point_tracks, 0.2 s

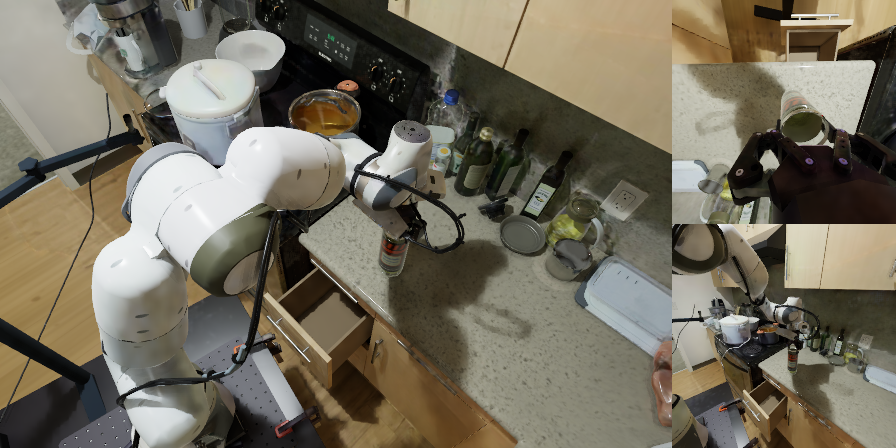R 153 18 1076, 2 55 83, -68 -60 42, 74. Camera 1528, 0 -57 -82
0: (401.7, 202.7, 0.976)
1: (410.7, 242.7, 1.056)
2: (383.3, 220.0, 1.096)

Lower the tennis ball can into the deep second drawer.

0: (394.7, 194.0, 0.939)
1: (397.6, 231.3, 1.028)
2: (382.4, 217.1, 1.051)
